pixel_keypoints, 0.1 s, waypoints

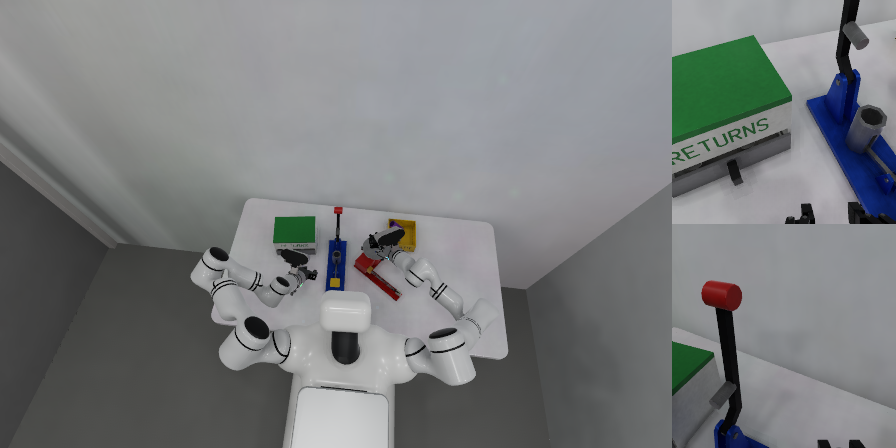R 151 48 1376, -31 -33 89, 92 -33 19, 19. L -104 184 1382, 23 -5 97, 93 31 -20, 33. Camera 1379, 0 -51 -86

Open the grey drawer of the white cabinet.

R551536500535519500542516499 L461572511477566511462560510
